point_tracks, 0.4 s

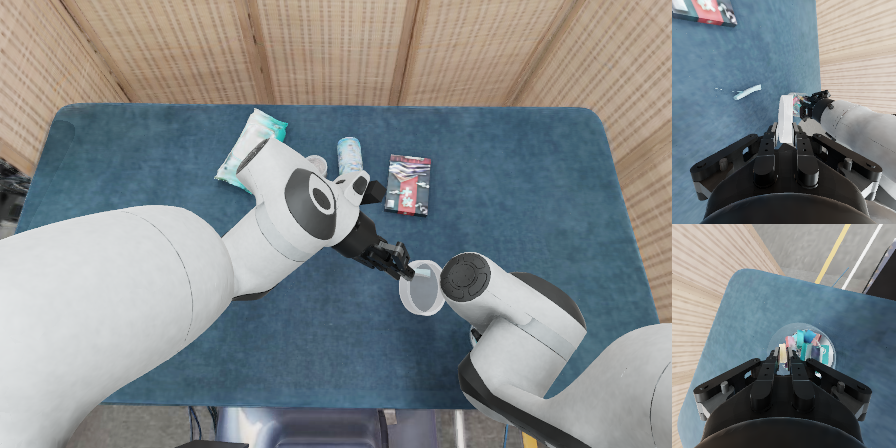R 339 198 771, 53 40 75, -79 57 25, 12. L 112 83 709, 69 54 49, 60 -4 -80, 21. Camera 848, 1 -38 -93
0: (499.2, 313.2, 0.681)
1: (520.5, 323.4, 0.767)
2: (505.6, 331.8, 0.775)
10: (354.1, 235.3, 0.650)
11: (408.3, 271.6, 0.692)
12: (391.3, 270.4, 0.725)

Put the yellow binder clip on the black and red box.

0: (501.4, 312.2, 0.677)
1: (520.7, 323.8, 0.764)
2: (511.4, 329.2, 0.769)
10: (354.0, 235.4, 0.650)
11: (403.7, 271.3, 0.701)
12: (395.5, 270.8, 0.717)
